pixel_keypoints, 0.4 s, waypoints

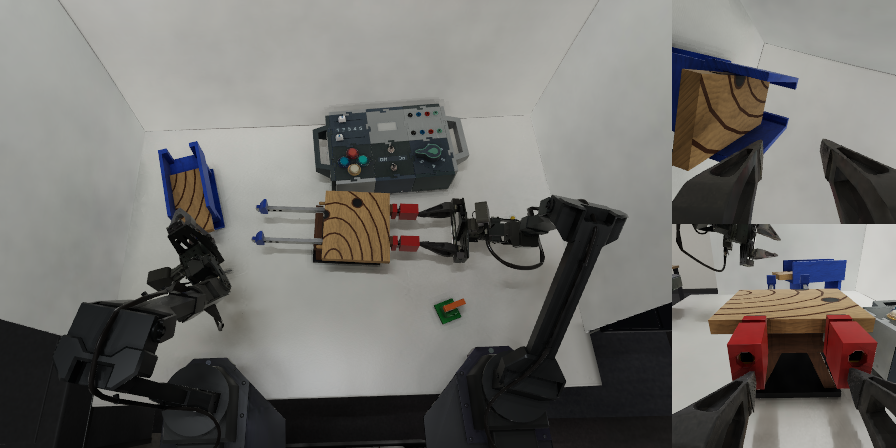R 203 12 996, -100 -3 3, 4 -92 38, 66. L -320 -11 912, -47 -65 59, -26 -54 -80, 40. Camera 1017, -1 -39 -92

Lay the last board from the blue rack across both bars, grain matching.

R637510500587535499585481501 L386578564357510543369530549
